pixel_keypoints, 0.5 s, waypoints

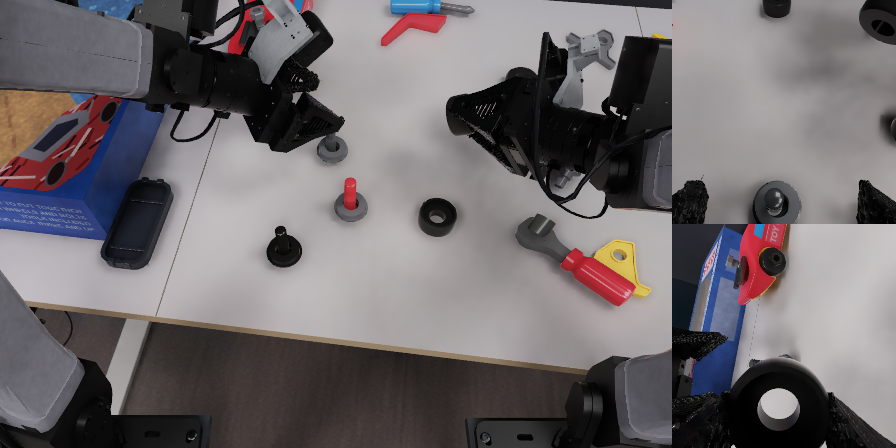R 147 -118 603, -69 -32 65, 53 39 75, 44. L -17 -139 623, 78 3 62, 39 76 -52, 72. Camera 555, -1 -53 -85

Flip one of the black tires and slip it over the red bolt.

R684346470564293427565311380 L343314444478343358454246374
